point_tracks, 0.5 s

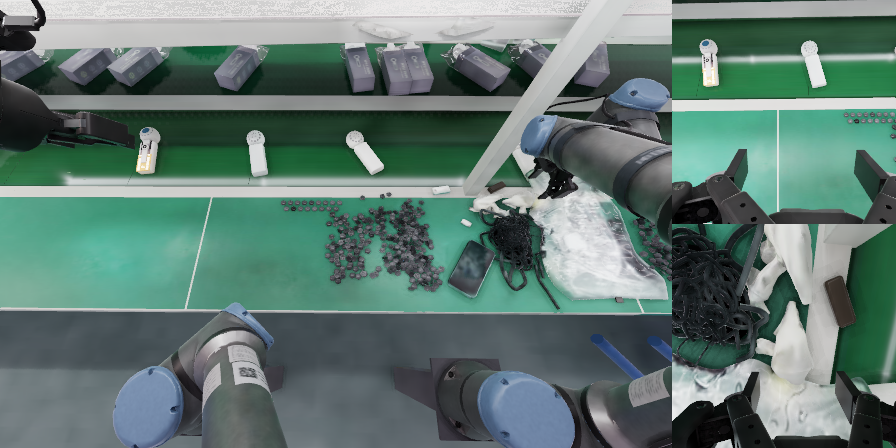R 573 -106 796, 1 43 90, -8 -90 43, 64. L -359 -126 433, 1 -6 100, 100 2 -1, 88. Camera 761, -1 -44 -90
0: (568.6, 159.8, 0.688)
1: (543.5, 199.6, 0.778)
2: (531.8, 174.7, 0.815)
10: (13.8, 117.9, 0.313)
11: (138.3, 143.0, 0.433)
12: (69.3, 141.7, 0.434)

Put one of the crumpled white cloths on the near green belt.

0: (559.0, 168.6, 0.718)
1: (535.9, 205.9, 0.807)
2: (525.1, 181.6, 0.844)
